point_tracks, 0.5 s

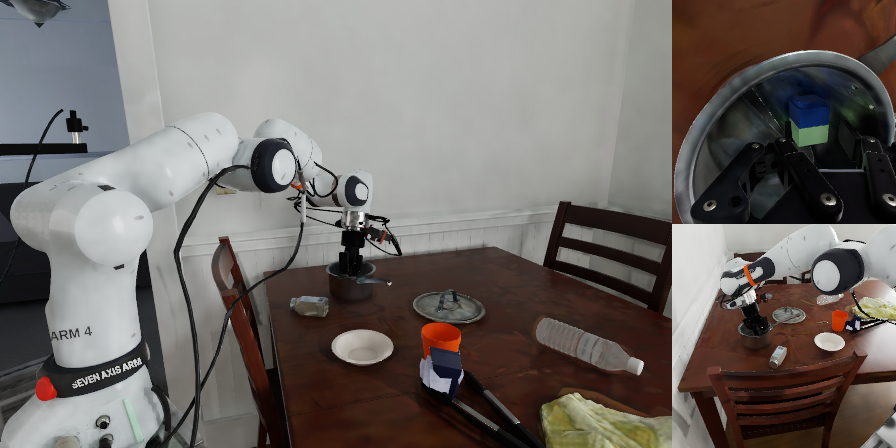R 40 184 1156, -10 99 -11, -41 -14 -90, 50. Camera 494, -3 -97 -23
0: (352.7, 244.9, 1.168)
1: (353.3, 283.7, 1.187)
2: (344.7, 283.8, 1.124)

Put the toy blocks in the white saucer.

0: (352.8, 247.7, 1.171)
1: (353.8, 286.2, 1.191)
2: (345.2, 286.8, 1.128)
